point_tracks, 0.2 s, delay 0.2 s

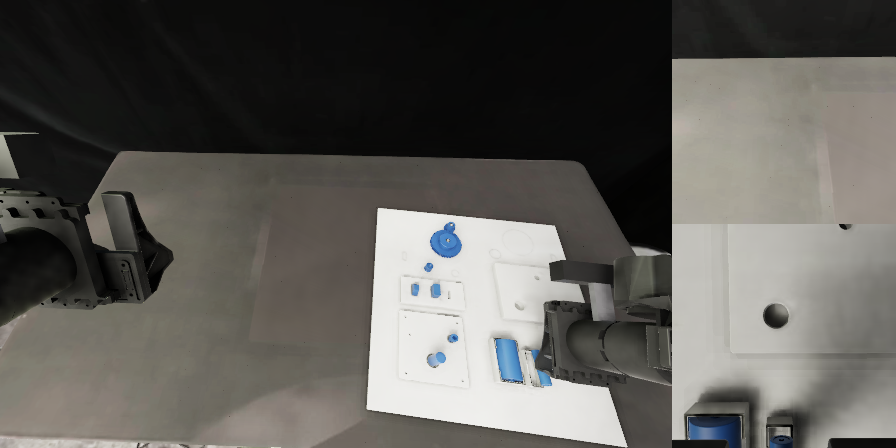R 322 220 435, 4 29 96, 99 10 -7, 11. L -233 40 324, 3 -34 94, 100 3 -3, 74. Camera 533, 0 -52 -85
0: (616.8, 387.6, 0.320)
1: (534.8, 365.4, 0.436)
2: (556.0, 368.2, 0.434)
10: (18.9, 331.7, 0.211)
11: (173.3, 259.9, 0.323)
12: (92.9, 257.1, 0.325)

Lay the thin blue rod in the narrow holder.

0: (611.4, 385.0, 0.327)
1: (535.7, 365.5, 0.442)
2: (549.0, 367.2, 0.441)
10: (19.0, 331.6, 0.211)
11: (173.4, 260.0, 0.323)
12: (93.0, 257.1, 0.325)
